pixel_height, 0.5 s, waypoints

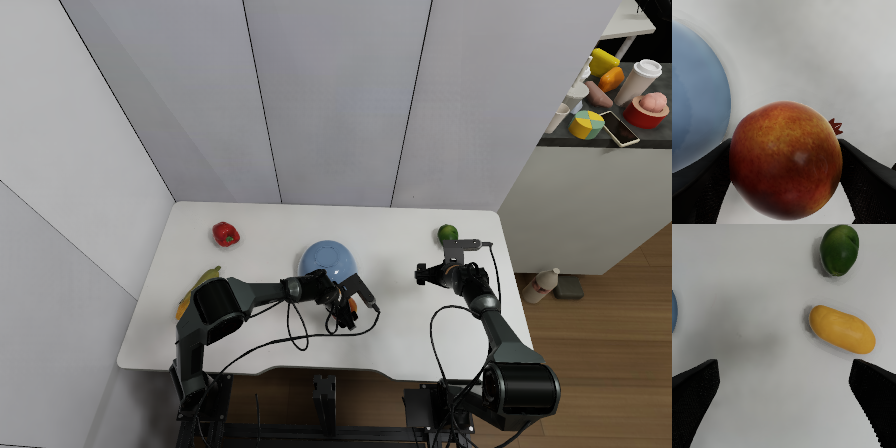R 280 911 467, -3 85 52, 100 3 0, 99. L 20 1008 403, 25 96 14, 50 0 -86, 75. Camera 1091, 0 82 57, 100 0 0

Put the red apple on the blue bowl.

R439273181500500500501 L343307089500498500460
